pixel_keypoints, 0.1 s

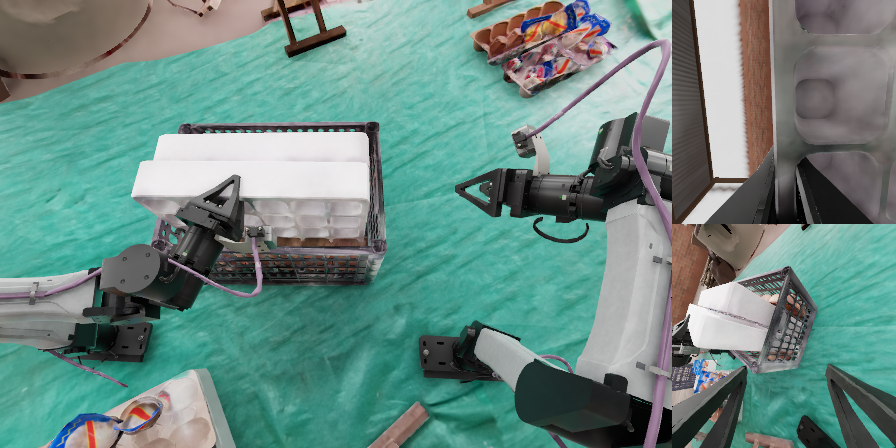R 230 -57 529, -67 -16 73, 75 -8 66, 79. L -159 -61 510, 36 -87 33, 3 37 93, 13. Camera 788, -2 -38 -92

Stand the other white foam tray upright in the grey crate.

R725458500623449497653447503 L370547542408453529405445554
